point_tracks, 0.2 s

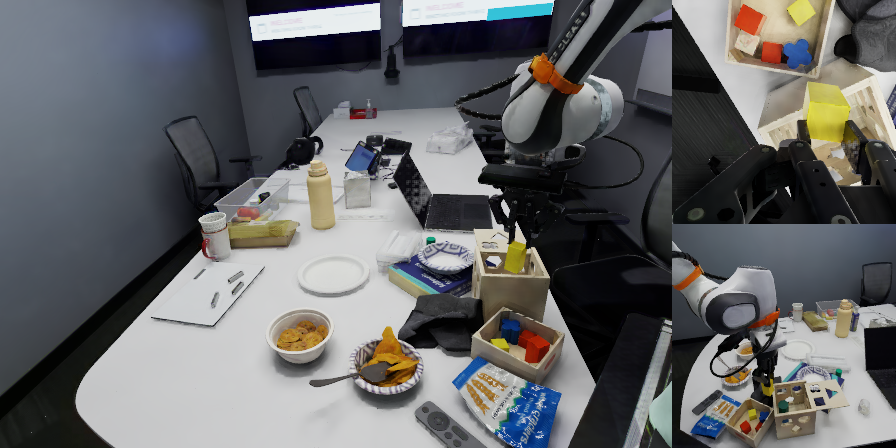R 380 34 785, 9 91 41, -76 -20 61, 30. Camera 626, -8 -90 -42
0: (526.8, 185.3, 0.736)
1: (533.2, 243.3, 0.770)
2: (507.7, 237.8, 0.801)

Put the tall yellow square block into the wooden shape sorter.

0: (521.0, 175.9, 0.781)
1: (521.9, 229.0, 0.825)
2: (511.8, 228.2, 0.835)
